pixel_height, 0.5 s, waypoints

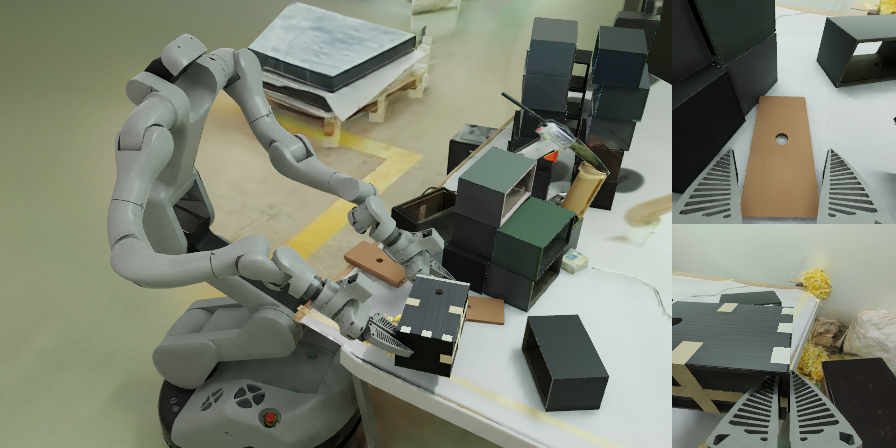R 158 1128 1154, 82 53 -20, -22 -2 -98, 11. L 310 1227 1448, 68 72 -11, -15 -1 -99, 117. Camera 1264, 0 56 83, 100 0 0

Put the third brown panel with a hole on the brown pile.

R406349135500500500489 L453304017500501500498
